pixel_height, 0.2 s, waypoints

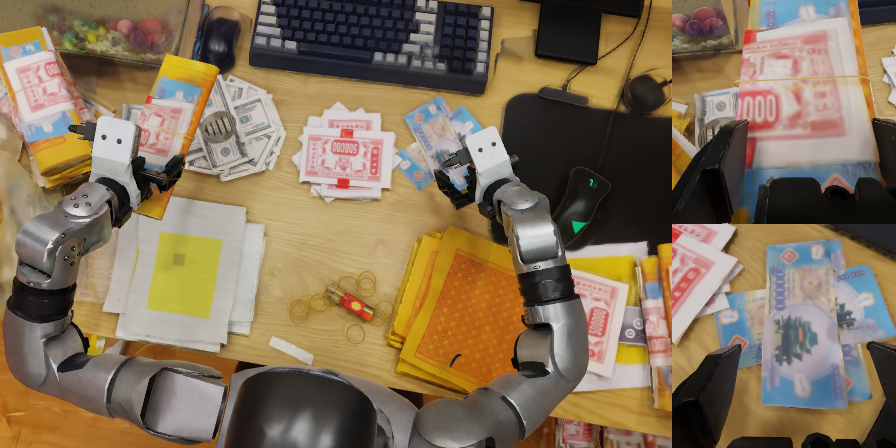R 186 888 280, -31 72 62, 90 1 43, 73. L -241 792 264, 27 66 70, 95 -5 -31, 66. Camera 944, 0 98 20, 100 0 0

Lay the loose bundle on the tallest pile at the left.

R461163056500500501501 L141157159498493505486
